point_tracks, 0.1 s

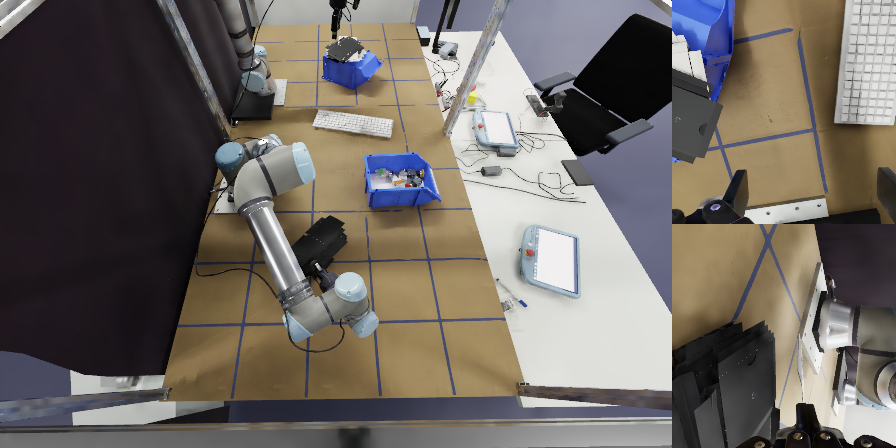R -87 134 946, -56 -46 69, -29 -68 -68, 1. L 0 -889 1252, -7 46 88, -16 87 -47, 87. Camera 1018, -1 -49 -87
0: (329.7, 282.5, 0.863)
1: (312.5, 263.6, 0.953)
2: (310.4, 260.2, 0.939)
10: (338.0, 3.9, 1.146)
11: (334.1, 40.6, 1.227)
12: (337.7, 28.4, 1.277)

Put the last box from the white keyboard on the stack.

0: (329.9, 282.8, 0.865)
1: (312.6, 263.8, 0.955)
2: (310.6, 260.5, 0.942)
